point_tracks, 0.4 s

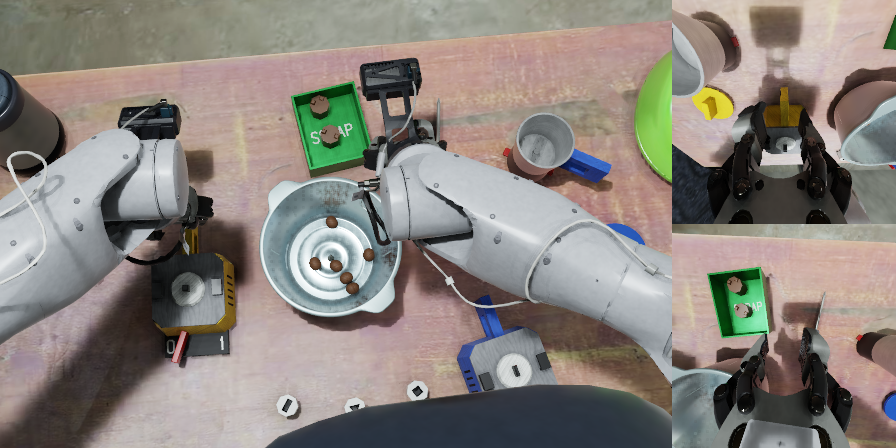R 80 -107 1044, -8 -34 94, 99 -14 4, 44. L -196 -9 1014, 0 13 99, 100 -7 1, 40. Camera 1082, 0 -22 -98
0: (413.5, 167.3, 0.931)
1: (373.5, 144.9, 1.042)
2: (421.9, 138.5, 1.045)
10: (160.7, 201.9, 0.895)
11: (204.8, 215.0, 1.014)
12: (157.0, 218.2, 1.013)

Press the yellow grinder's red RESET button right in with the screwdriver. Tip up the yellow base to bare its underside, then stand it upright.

0: (436.7, 187.7, 0.936)
1: (399.1, 161.8, 1.048)
2: (449.0, 160.3, 1.049)
10: (161.7, 203.2, 0.894)
11: (206.2, 215.9, 1.014)
12: (157.6, 219.1, 1.013)
